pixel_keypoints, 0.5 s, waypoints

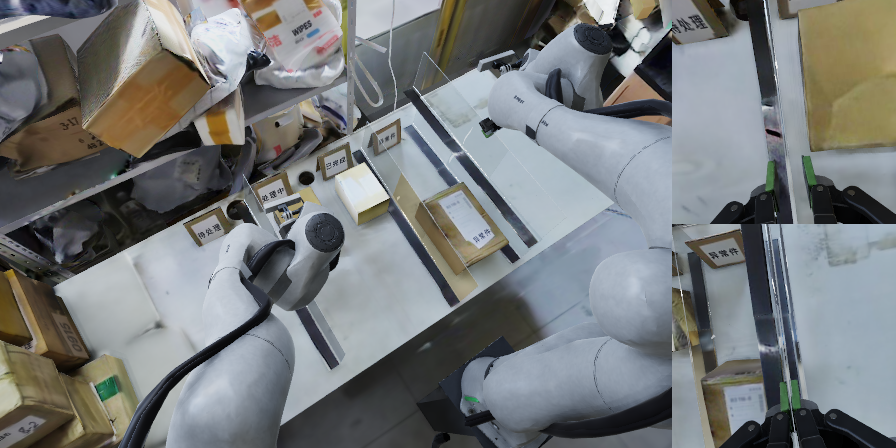R 361 -219 1014, -15 23 96, 87 -43 24, 3. L -107 76 1030, -26 18 95, 85 -41 32, 26. Camera 1106, 0 -41 -91

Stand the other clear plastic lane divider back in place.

R625374462600409468606405466 L446567358458552384418585368
